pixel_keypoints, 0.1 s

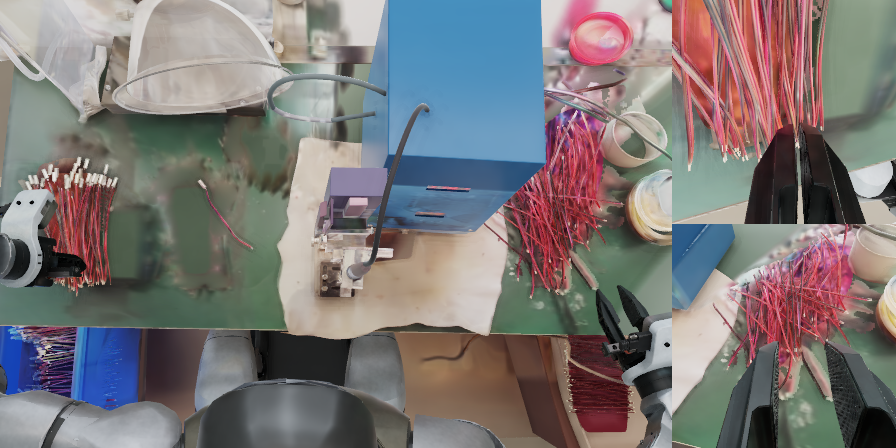R 353 93 756, -19 -81 56, 98 -17 9, 24. L -351 54 804, 29 15 94, 96 -4 -29, 1. Camera 855, 6 -12 -99

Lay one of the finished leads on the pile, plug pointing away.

R819741500755612500791602500 L174547500256559498235559502
